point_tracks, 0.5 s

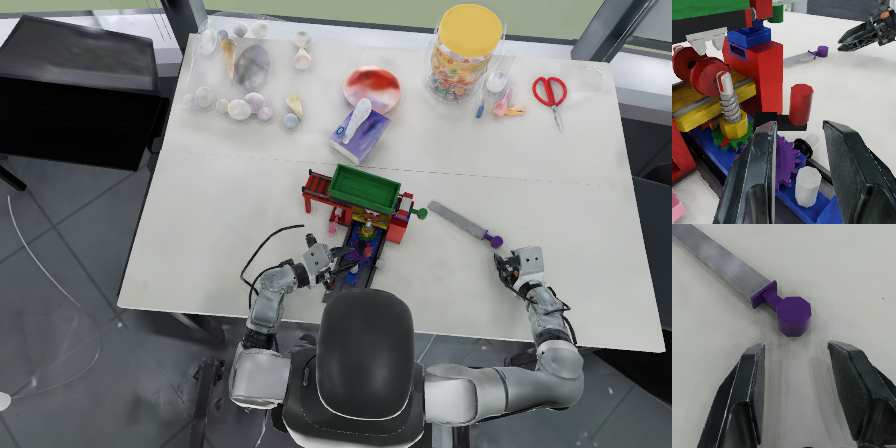R 382 71 1021, -16 -57 80, 98 -18 7, 35. L 33 67 942, 89 -31 34, 42 84 -34, 25. Camera 993, 2 -39 -92
0: (532.5, 292.3, 0.925)
1: (493.7, 257.7, 1.020)
2: (517.1, 253.1, 1.023)
10: (299.1, 276.2, 0.902)
11: (356.7, 265.8, 0.934)
12: (347.3, 247.0, 0.950)

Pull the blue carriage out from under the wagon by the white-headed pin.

0: (532.6, 292.4, 0.925)
1: (493.8, 257.8, 1.019)
2: (517.2, 253.2, 1.023)
10: (293.4, 271.6, 0.883)
11: (352.6, 268.8, 0.921)
12: (343.2, 245.5, 0.939)
